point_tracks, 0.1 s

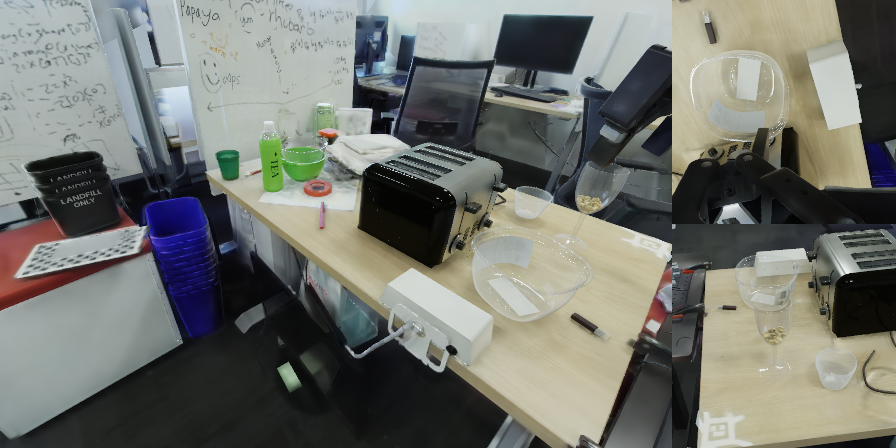R 302 -69 340, -12 71 70, -92 18 -34, 88. Camera 468, 3 -84 -54
0: (735.7, 29.2, 0.256)
1: (654.4, 152.5, 0.359)
2: (589.7, 164.2, 0.322)

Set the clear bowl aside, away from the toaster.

0: (722.9, 39.4, 0.263)
1: (640.7, 158.5, 0.361)
2: (592.8, 168.9, 0.333)
